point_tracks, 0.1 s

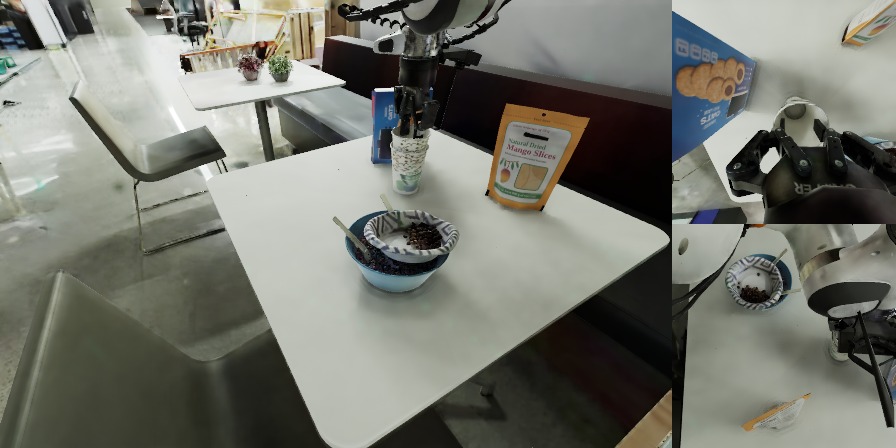R 170 -200 737, 5 79 62, 34 57 -75, 54. Camera 422, -4 -80 -60
0: (416.8, 80.1, 0.663)
1: (403.0, 130.3, 0.764)
2: (419.8, 142.3, 0.709)

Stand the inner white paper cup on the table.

0: (422.6, 34.3, 0.609)
1: (406.9, 95.7, 0.709)
2: (425.9, 104.9, 0.652)
